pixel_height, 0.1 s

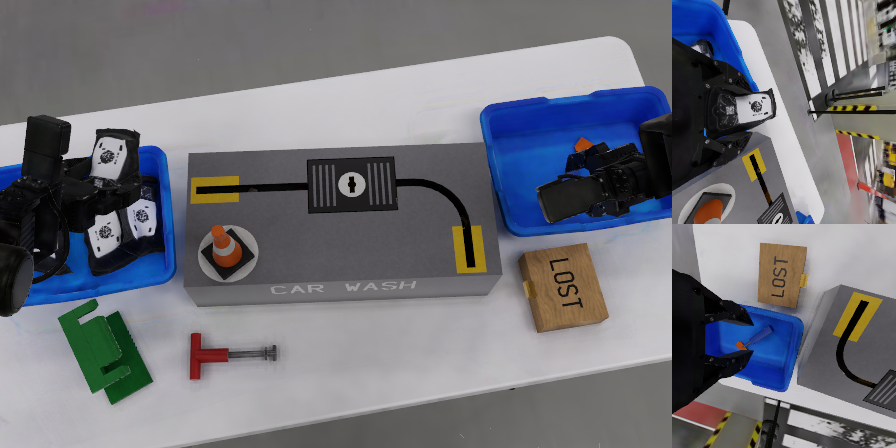R 371 980 446, -4 94 35, -33 -34 88, 48. L -329 950 453, 21 72 67, 95 0 -30, 73. Camera 1118, 0 93 36, 100 0 0

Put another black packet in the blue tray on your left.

R578184129499494494501 L098182154500500501494
